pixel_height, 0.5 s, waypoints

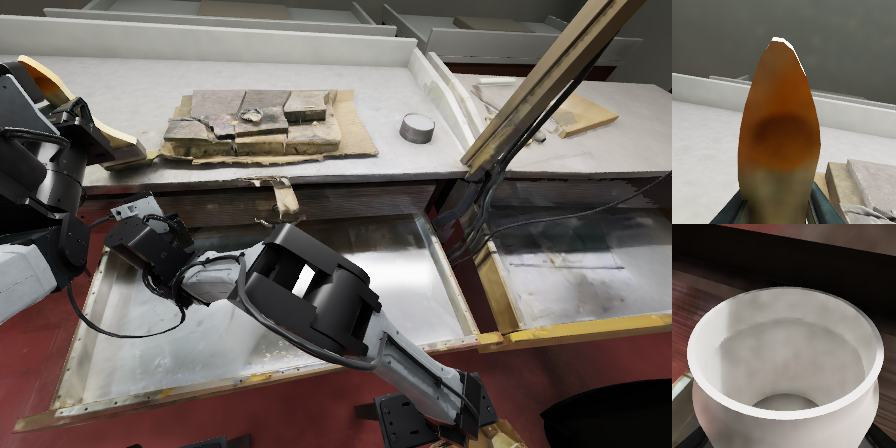R -339 496 326, -58 32 75, 79 2 61, 54. L -363 257 360, -30 -8 95, 95 -14 28, 25. Camera 629, 8 81 58, 100 -10 0

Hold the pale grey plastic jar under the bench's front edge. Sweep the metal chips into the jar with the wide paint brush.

R154224131500499500460 L064108380499500500475
